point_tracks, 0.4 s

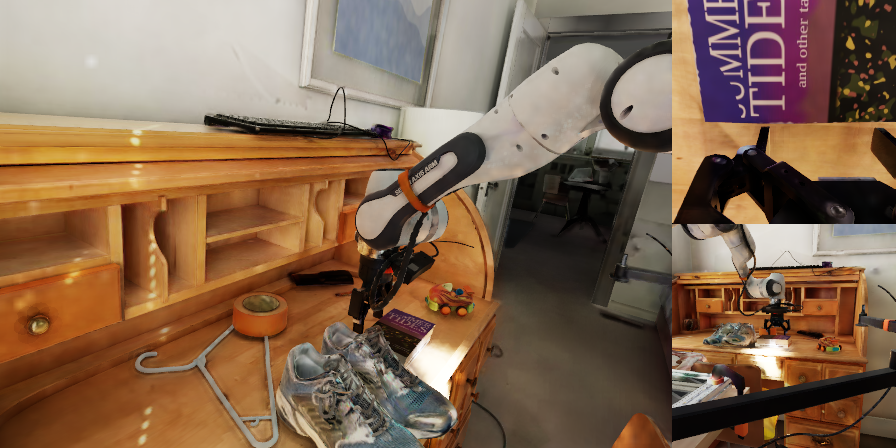R 70 222 850, -10 97 24, -55 15 -82, 83. Camera 456, 10 -96 -26
0: (374.6, 274.0, 0.821)
1: (378.6, 316.9, 0.892)
2: (356.1, 333.9, 0.808)

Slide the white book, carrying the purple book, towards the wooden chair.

0: (375.9, 285.1, 0.822)
1: (379.7, 326.2, 0.896)
2: (357.1, 344.8, 0.811)
